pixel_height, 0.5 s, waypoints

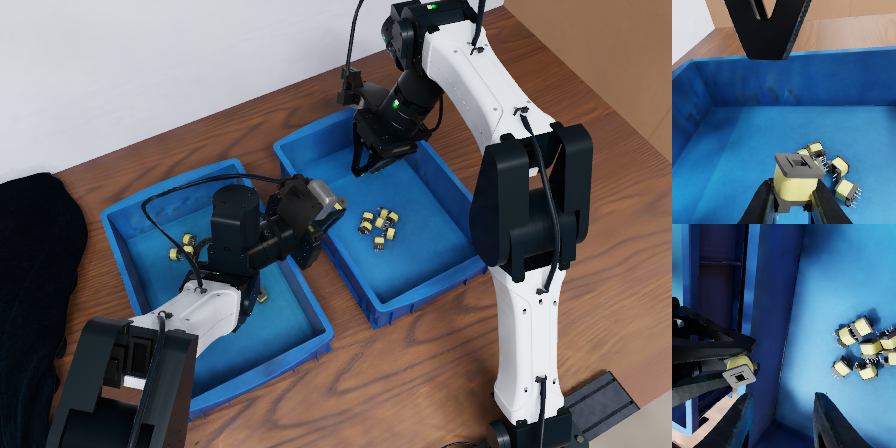R 40 658 512, -43 89 -13, 73 43 54, 25. L -7 711 471, 74 26 62, 61 12 -78, 15. Camera 834, 0 85 53, 100 0 0

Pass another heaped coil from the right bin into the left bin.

R378186145498529477499 L267229141495488523493
